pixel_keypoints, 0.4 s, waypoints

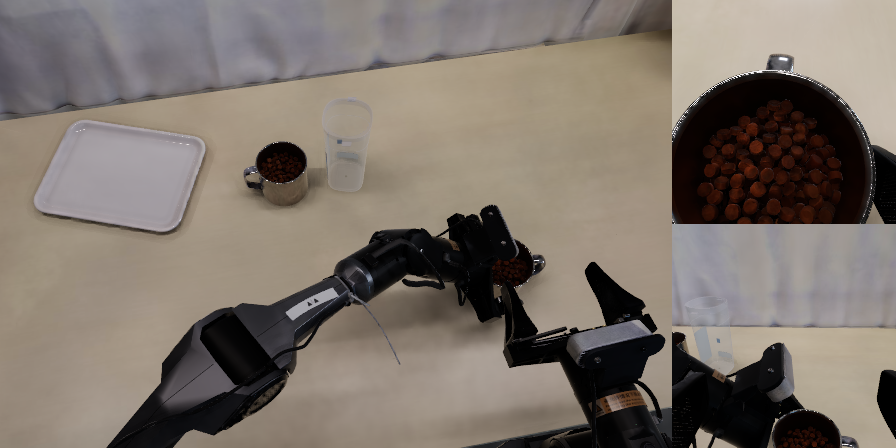R 250 69 632, -21 -80 56, 98 -19 10, 100. L 250 71 829, 75 15 64, 21 86 -46, 99. Camera 819, 0 -46 -89

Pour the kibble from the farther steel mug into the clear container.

L615557501673607512655536490
